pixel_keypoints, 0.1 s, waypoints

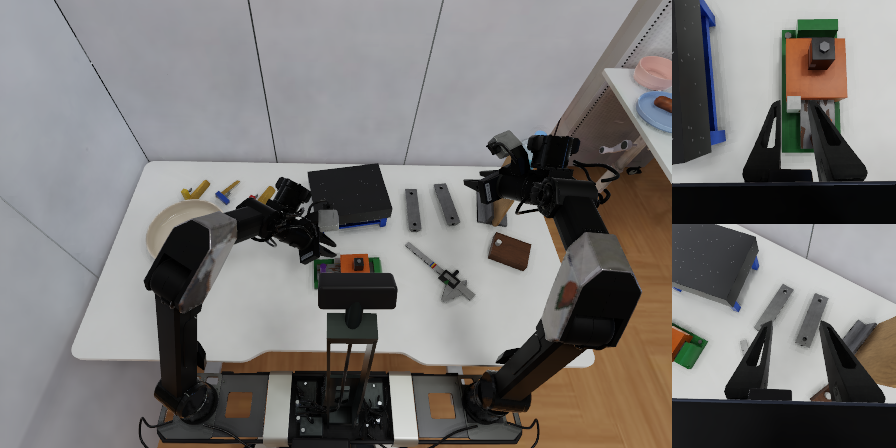R 308 -100 807, -38 -25 89, 88 -40 26, 44. L -11 60 882, 70 36 62, 6 84 -55, 26. Camera 853, 1 -55 -83

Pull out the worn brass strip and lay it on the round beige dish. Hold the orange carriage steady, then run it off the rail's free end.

R663464515604469498624444509 L457512500496548502495527497
